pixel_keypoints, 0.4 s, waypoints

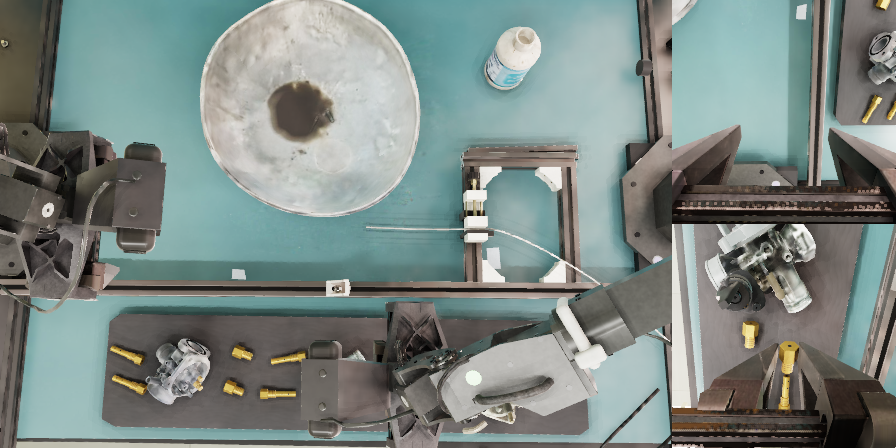R 65 169 700, -18 17 97, 1 -98 17, 13. L -226 7 618, 20 19 96, -3 98 -18, 67. Camera 793, 0 -18 -98

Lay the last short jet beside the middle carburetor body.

R590729501555729502556703499 L211474505282575504290446505
